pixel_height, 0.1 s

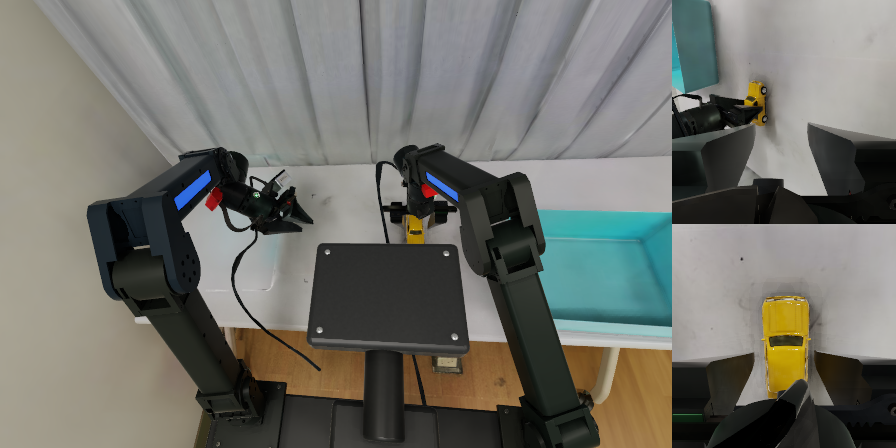R 110 746 429, 0 100 -2, -100 0 9, 58. L -150 600 365, 70 71 -7, -71 71 4, 41. Camera 778, -11 85 52, 99 13 0

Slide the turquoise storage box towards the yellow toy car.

R431218084501498500504 L303226178500500500499
